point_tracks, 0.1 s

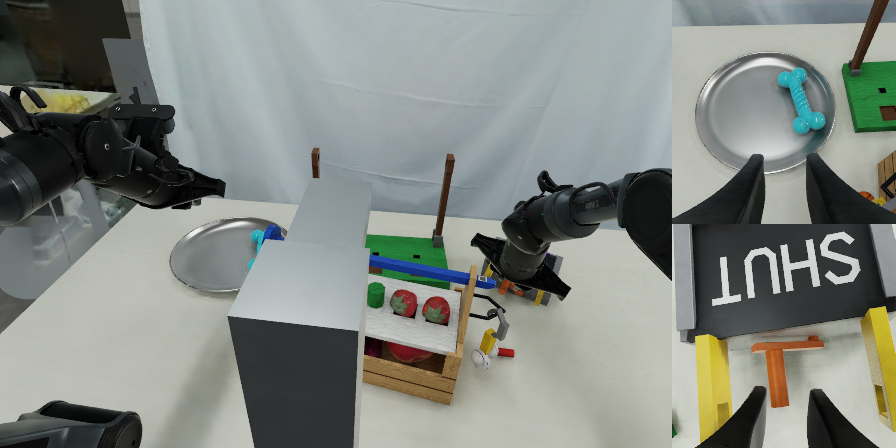R 314 98 744, 22 45 86, 73 52 -45, 21. L -214 -41 598, 11 14 98, 99 8 -12, 21. Camera 566, 0 -83 -56
0: (523.5, 252.7, 0.640)
1: (501.8, 272.7, 0.753)
2: (522.7, 285.8, 0.735)
10: (137.7, 173.1, 0.480)
11: (200.0, 196.2, 0.595)
12: (172.6, 194.1, 0.600)

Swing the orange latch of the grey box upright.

0: (521.7, 262.2, 0.628)
1: (498.2, 275.8, 0.744)
2: (518.2, 289.8, 0.729)
10: (137.6, 173.1, 0.480)
11: (200.3, 196.2, 0.595)
12: (172.3, 194.1, 0.601)
